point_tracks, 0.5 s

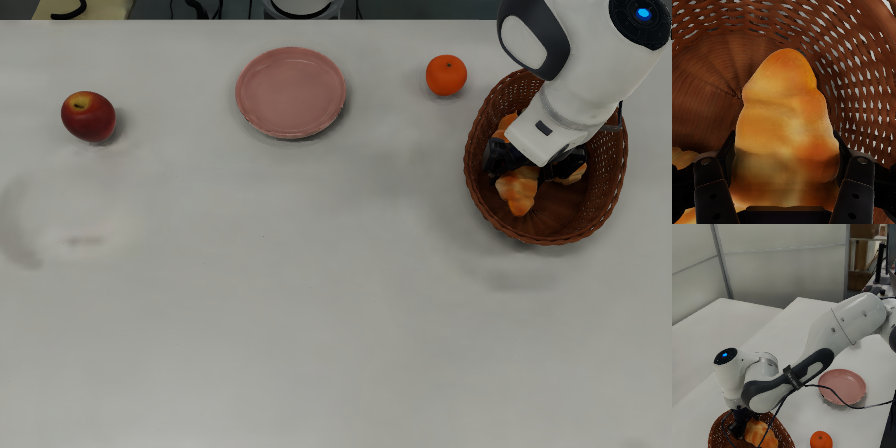R 287 -69 813, -5 41 91, -100 -9 -1, 66. Camera 751, 3 -42 -91
0: (545.7, 139.2, 0.704)
1: (540.6, 183.2, 0.814)
2: (487.4, 178.5, 0.813)

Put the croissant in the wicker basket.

0: (544.0, 152.7, 0.727)
1: (528.7, 192.5, 0.837)
2: (501.3, 191.4, 0.836)
